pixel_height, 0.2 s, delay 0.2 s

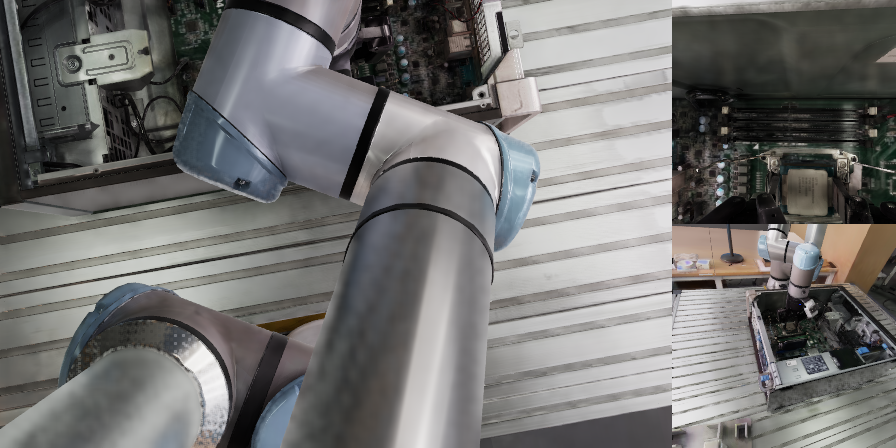R -19 705 182, 0 100 1, -98 0 -18, 53. Camera 748, 0 100 3, 100 0 0

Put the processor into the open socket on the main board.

R318070038500500500490
